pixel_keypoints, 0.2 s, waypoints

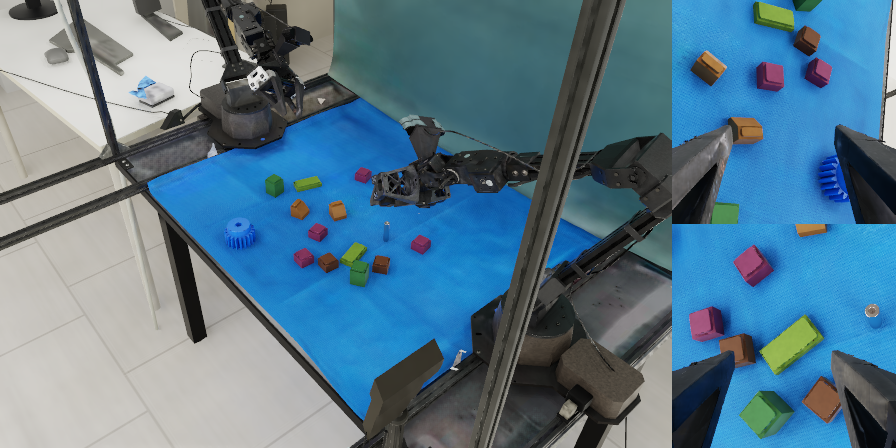R 98 -45 1190, -50 21 84, 86 2 51, 52. L -99 -249 1350, 44 87 -22, -52 4 -86, 53. Camera 891, 0 -77 -64

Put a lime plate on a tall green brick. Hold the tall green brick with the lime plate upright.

R574437512524468512558476509 L431268491445337500460341498
